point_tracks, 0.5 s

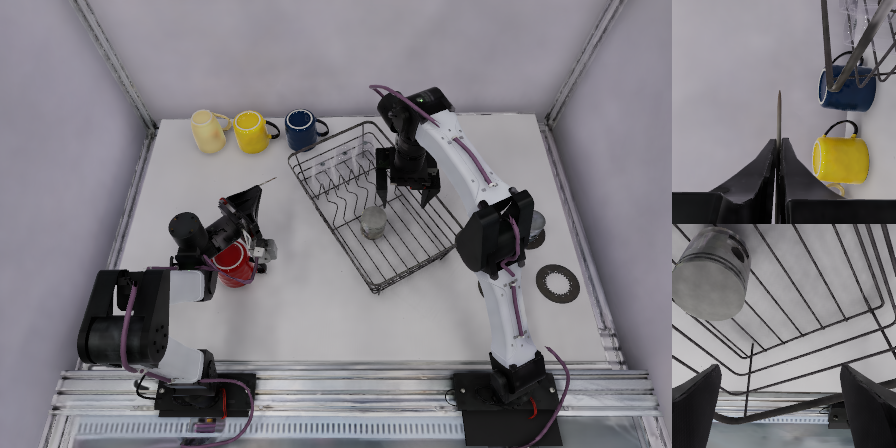R 146 -50 943, 1 46 89, 100 1 -2, 76. L -167 -68 937, 74 -59 33, 11 59 80, 2. Camera 954, -3 -51 -86
0: (411.7, 168.8, 0.837)
1: (381.4, 200.7, 0.944)
2: (426.1, 201.1, 0.943)
10: (211.3, 225.2, 0.898)
11: (259.3, 195.5, 0.946)
12: (256.7, 189.0, 0.928)

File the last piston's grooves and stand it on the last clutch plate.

0: (384.3, 171.8, 0.846)
1: (356.1, 197.7, 0.957)
2: (399.6, 206.6, 0.950)
10: (211.3, 225.3, 0.898)
11: (259.2, 195.2, 0.945)
12: (256.8, 189.2, 0.929)
